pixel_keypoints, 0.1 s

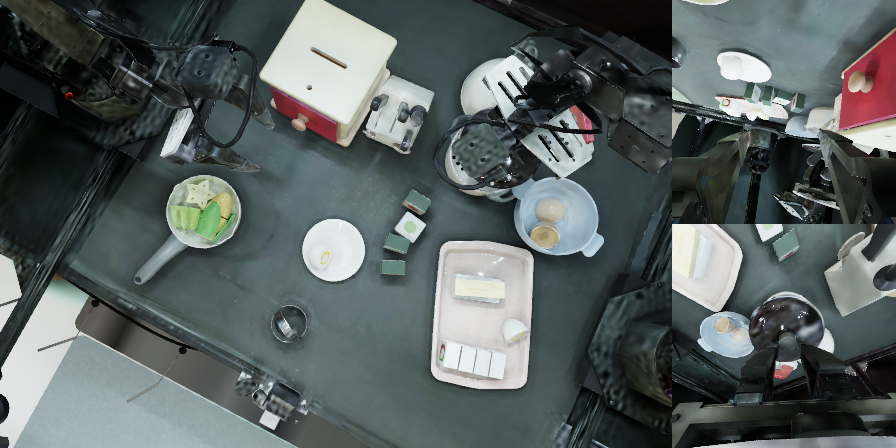R 236 -115 599, 1 13 99, -54 -83 11, 24. L -103 -107 592, 72 41 56, 29 -91 30, 60. Camera 717, 0 -12 -99

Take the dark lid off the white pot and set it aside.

R718318383674384411664364406 L342304500433344500414420500
